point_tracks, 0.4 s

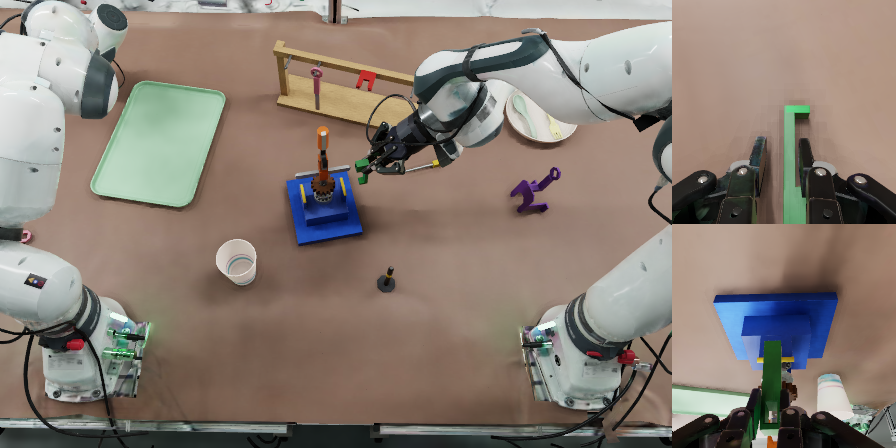R 69 -131 1097, -70 43 57, 21 89 -41, 17. L -731 -419 1398, -62 17 77, 32 -83 45, 24. Camera 1100, 2 -44 -90
0: (408.7, 137.7, 1.029)
1: (364.8, 159.1, 1.105)
2: (368.6, 172.8, 1.089)
10: (90.6, 59.6, 1.305)
11: (85.2, 72.4, 1.407)
12: (76.6, 83.2, 1.388)

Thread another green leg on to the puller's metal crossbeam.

0: (408.8, 137.7, 1.029)
1: (365.7, 162.1, 1.101)
2: (367.8, 169.6, 1.093)
10: (90.0, 59.9, 1.308)
11: (84.0, 75.5, 1.407)
12: (80.2, 80.5, 1.399)
